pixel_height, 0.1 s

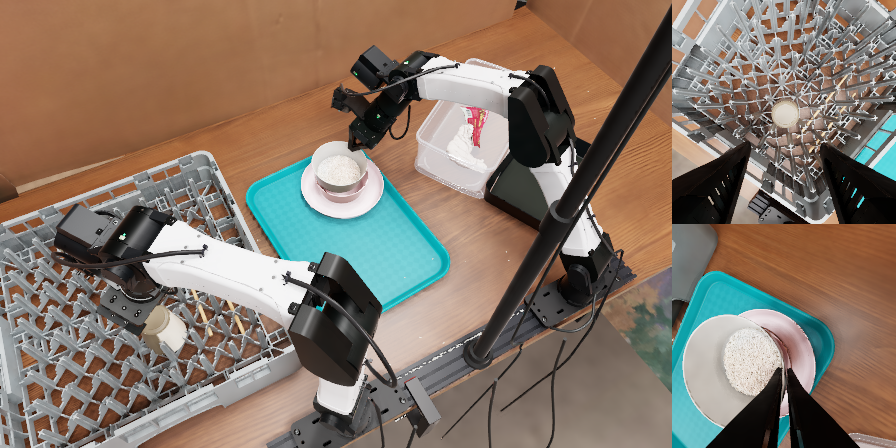R 41 848 742, -44 90 4, 48 20 85, 3. L -295 729 325, -29 95 15, 44 0 90, 73. Camera 941, 0 84 54, 100 0 0

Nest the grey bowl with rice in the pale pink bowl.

R357155065496501496497 L145299211500500500501
